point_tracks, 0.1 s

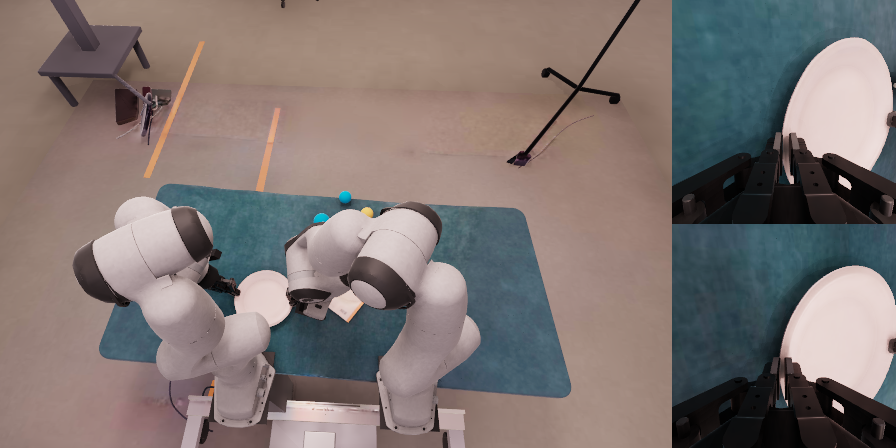R -140 262 1216, -52 39 76, -84 -38 -38, 4. L -346 231 1232, 52 52 68, 84 -18 -51, 6. Camera 1205, 0 -53 -85
0: (311.2, 293.2, 1.125)
1: (297.6, 303.2, 1.221)
2: (291.2, 301.0, 1.211)
10: (207.3, 277.2, 1.151)
11: (237.0, 291.5, 1.225)
12: (231.6, 292.2, 1.239)

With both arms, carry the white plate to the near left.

0: (310.6, 292.6, 1.128)
1: (299.5, 303.1, 1.227)
2: (288.3, 299.4, 1.211)
10: (208.1, 277.9, 1.152)
11: (239.4, 291.9, 1.223)
12: (230.7, 292.9, 1.244)
